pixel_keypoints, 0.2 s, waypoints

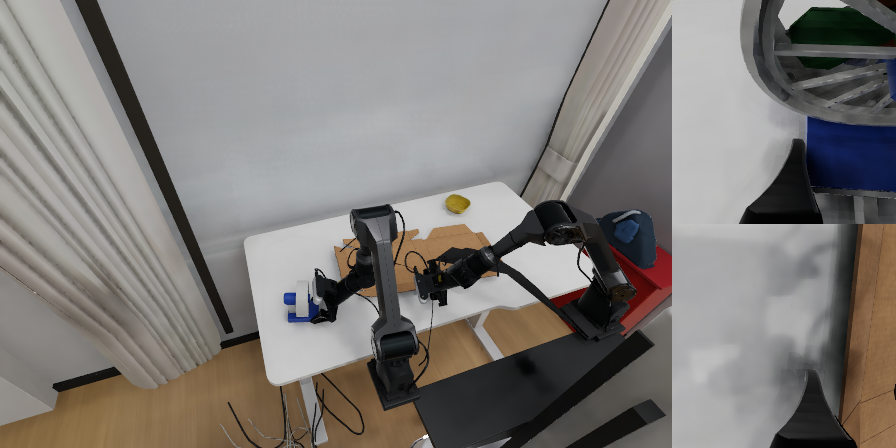R 298 205 1131, -21 32 92, -19 -94 28, 49. L -70 275 1088, -70 58 42, -11 -67 73, 65. Camera 961, -1 -73 -69

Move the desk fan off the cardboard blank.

R608583500593610499587575501 L505601500476615493477641506
